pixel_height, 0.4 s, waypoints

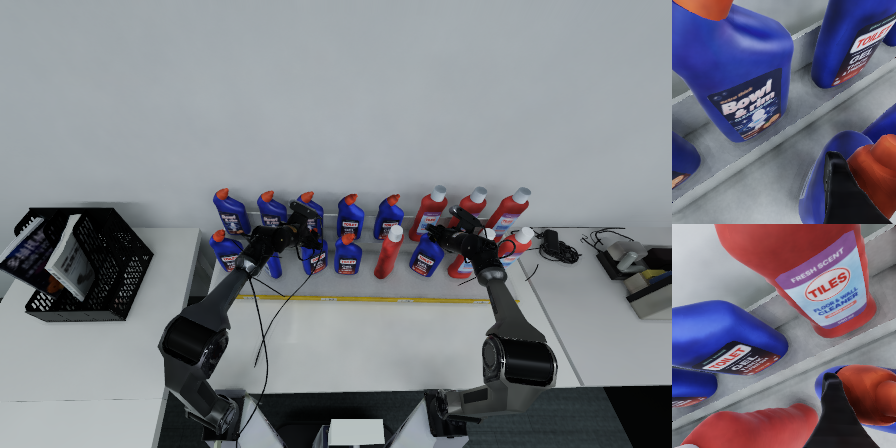R 336 711 516, -9 73 68, 85 41 -33, 32. L -52 704 510, 37 70 61, 84 2 -54, 32. Camera 947, 3 79 62, 100 -3 0

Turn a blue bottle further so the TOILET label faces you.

R434232243506442506468 L315232249502560493468
